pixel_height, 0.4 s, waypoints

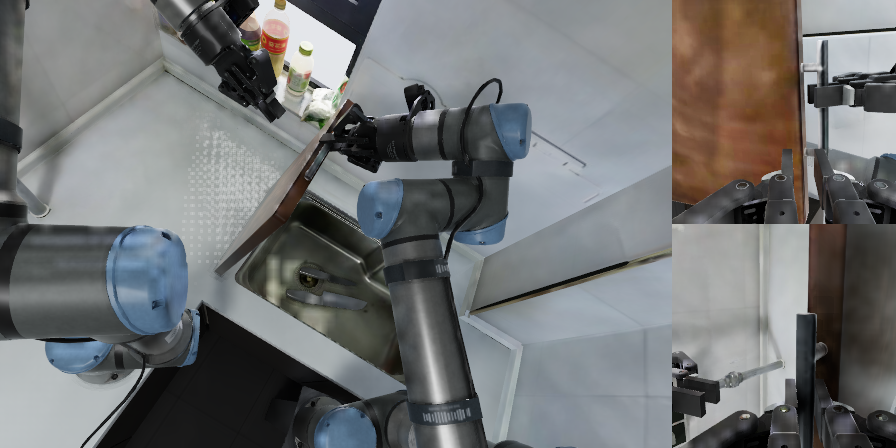R 136 503 408, -66 69 31, 62 73 -29, 13. L 31 475 428, 76 50 -41, 44 -87 -24, 16. Camera 1210, 26 87 42, 96 -28 0

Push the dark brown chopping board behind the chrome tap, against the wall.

R292117716492500484487 L227067695531500524500
